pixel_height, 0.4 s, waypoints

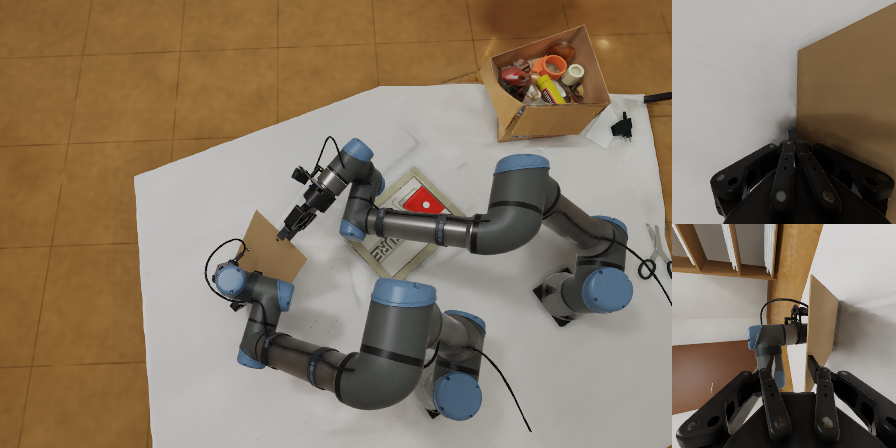R -148 1003 243, -67 28 -69, 19 96 20, 53. L -284 1249 100, -5 100 -5, 69 7 72, 0. Camera 1265, -1 96 27, 100 1 0

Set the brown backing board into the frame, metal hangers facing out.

R282239264498500502499 L252297016500500500500
